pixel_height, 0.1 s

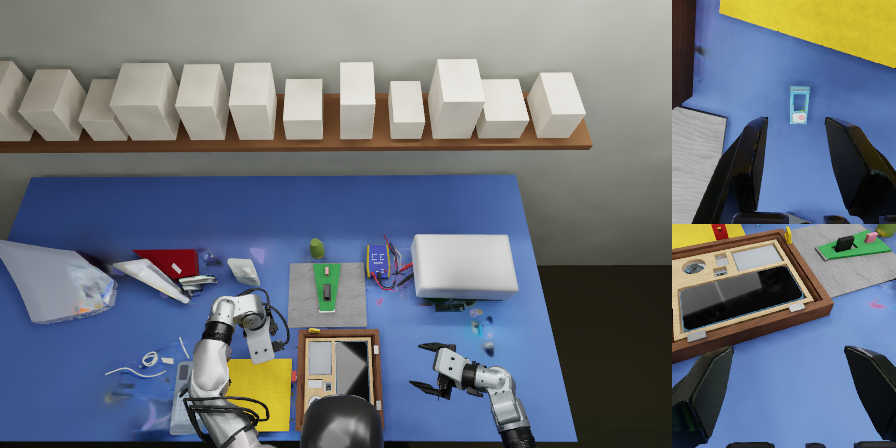R 177 1001 170, -81 50 29, 34 1 94, 75. L -184 1054 248, 2 100 -9, -97 0 -26, 37. Camera 1095, -1 89 46, 100 1 0

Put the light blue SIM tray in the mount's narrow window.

R419365093500500500501 L262335041500499501499
